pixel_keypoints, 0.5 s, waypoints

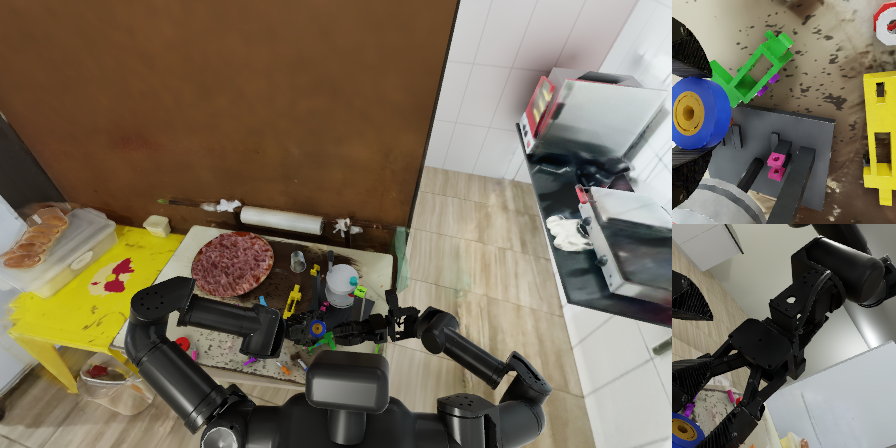R 5 350 1007, -98 12 -12, -16 -34 93, 32. L -67 363 1110, 38 29 88, 21 -95 23, 60. Camera 1207, 2 -68 -73

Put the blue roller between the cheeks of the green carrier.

R536672562502666577502660587 L465655500482647496479664504
